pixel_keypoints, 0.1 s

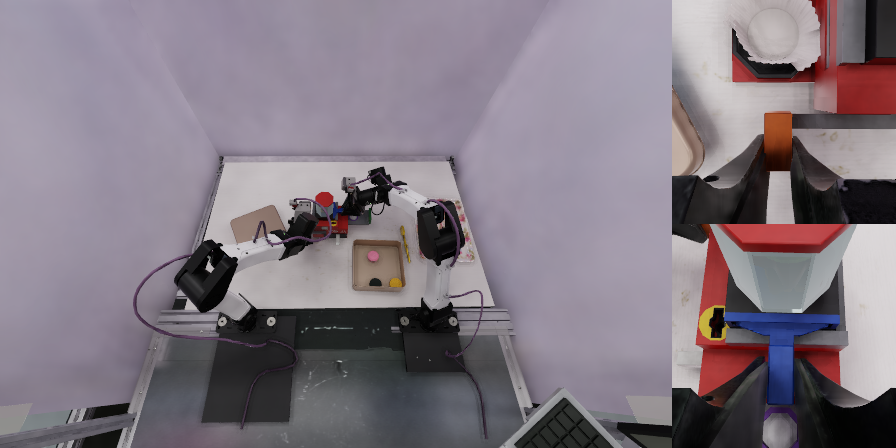R 27 -53 1003, -90 22 38, 1 -85 52, 16. L -124 39 998, 0 -29 96, 100 2 1, 16. Camera 945, 1 -51 -86

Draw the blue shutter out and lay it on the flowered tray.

R537468498508482502508476494 L464532497471513497465513497
